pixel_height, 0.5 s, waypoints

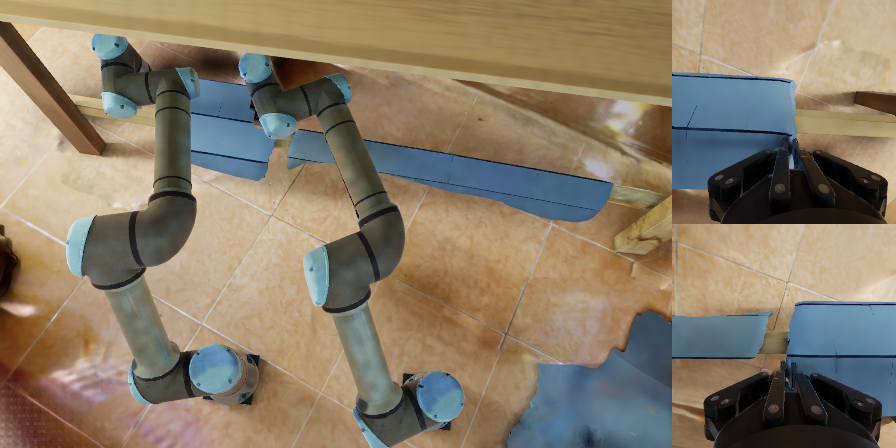R -168 1190 838, 4 97 23, -98 -1 20, 10. L -510 1191 903, 5 97 22, -99 1 15, 9. Camera 1471, 0 92 39, 100 0 0

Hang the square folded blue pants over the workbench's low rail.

R278119276498500500491 L162101276499500500491
